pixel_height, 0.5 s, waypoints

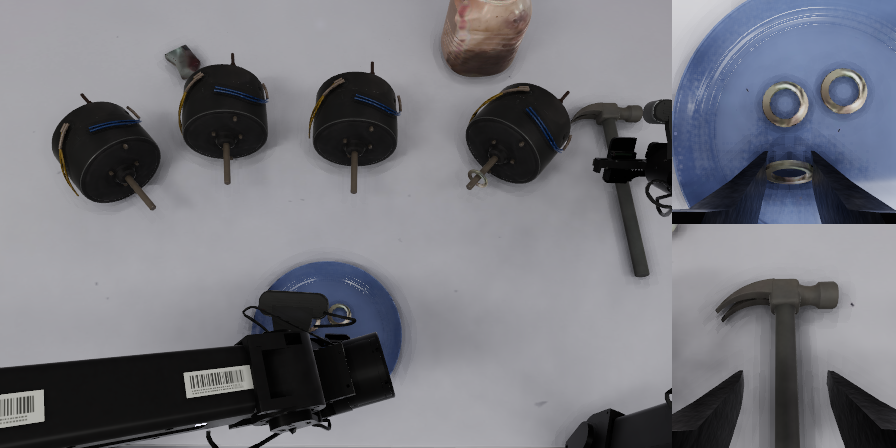R 419 643 415, 2 68 73, 100 1 -4, 54. L -40 674 144, 0 91 42, 100 2 -4, 31. Camera 701, -1 90 43, 100 1 0

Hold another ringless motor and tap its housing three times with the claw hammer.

R634152058500500500501 L308344046500500500513
